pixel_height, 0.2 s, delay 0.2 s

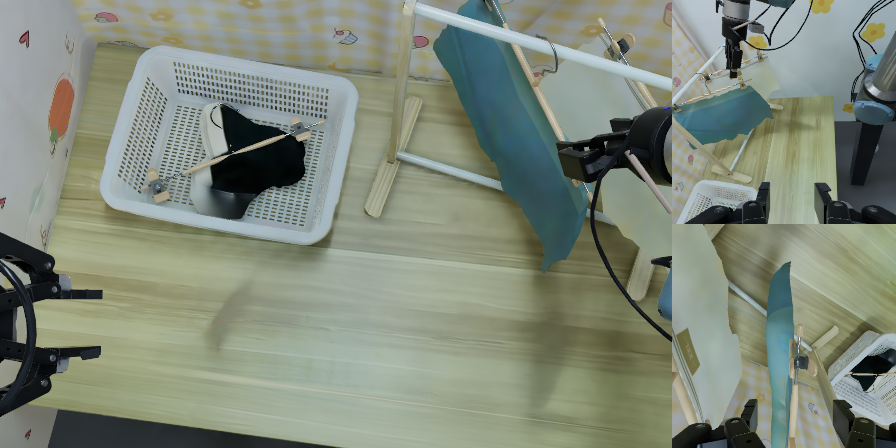R 279 848 355, -26 87 41, -90 -7 -42, 65. L -202 659 119, 65 75 15, 1 20 -98, 39. Camera 1255, 0 96 29, 100 0 0

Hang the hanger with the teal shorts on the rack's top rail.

R606141433500500500522 L082323596500500500501
